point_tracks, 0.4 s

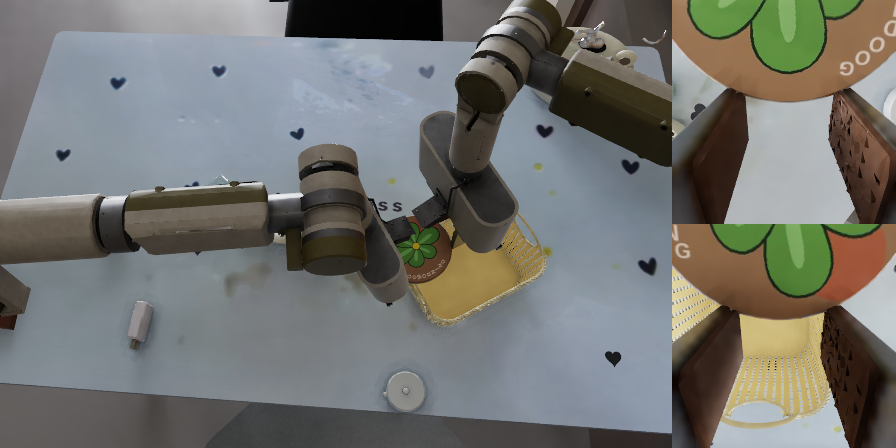R 158 5 733, 10 41 91, -42 -81 41, 35. L 57 57 730, 21 35 91, 43 80 -41, 35. Camera 849, -5 -39 -92
0: (462.2, 185.6, 0.624)
1: (462.6, 244.0, 0.722)
2: (442.3, 211.3, 0.744)
10: (363.3, 236.7, 0.621)
11: (387.8, 283.7, 0.718)
12: (369.0, 249.4, 0.741)

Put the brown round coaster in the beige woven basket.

0: (524.6, 183.0, 0.640)
1: (519.1, 240.1, 0.737)
2: (496.6, 208.4, 0.760)
10: (429.7, 236.6, 0.637)
11: (447.9, 280.9, 0.735)
12: (427.2, 248.3, 0.757)
